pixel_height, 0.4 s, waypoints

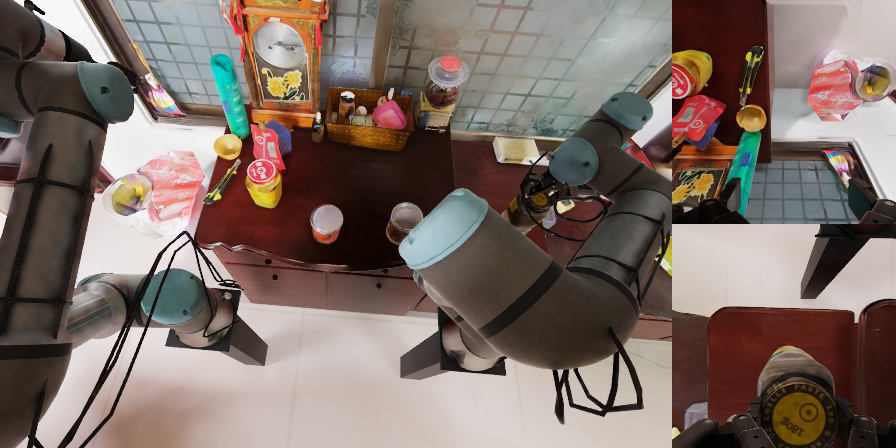R 529 762 467, 0 100 0, -100 0 8, 61. L -447 530 588, 4 87 48, -100 0 8, 87. Camera 957, 2 89 46, 100 -2 0

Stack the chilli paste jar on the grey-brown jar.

R537201190500500500474 L115087427500500500501
